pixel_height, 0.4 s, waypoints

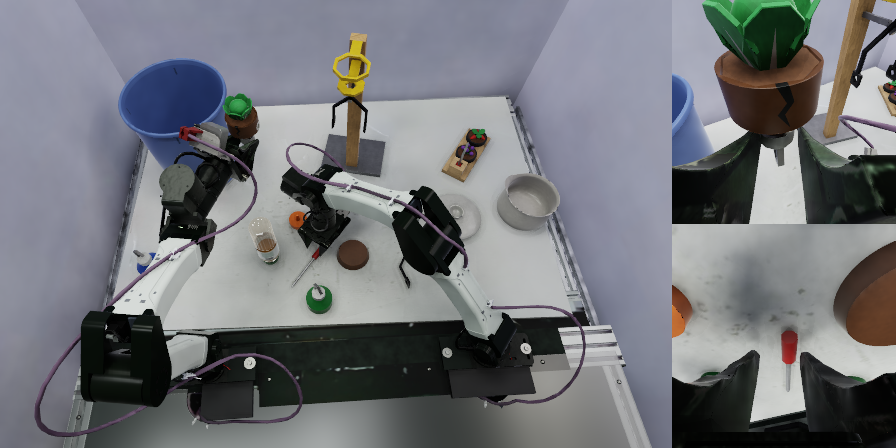R -52 934 430, 0 100 2, 81 1 -58, 38. L -184 650 544, 42 -15 89, 90 3 -42, 31. Camera 957, 0 88 47, 100 0 0

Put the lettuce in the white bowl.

R316234092503499502501 L247138307500500500469
